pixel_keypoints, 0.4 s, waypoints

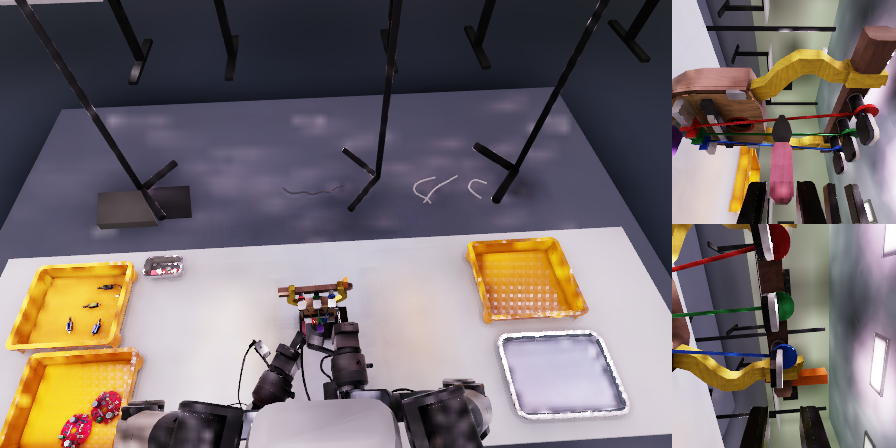R 16 238 1085, -11 -82 56, 7 -57 -82, 17. L -100 318 1127, 43 -75 51, -1 -57 -82, 15. Camera 1317, -1 -57 -82

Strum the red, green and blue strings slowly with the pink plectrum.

R532671490525610487527603493 L444726500465665506466669494
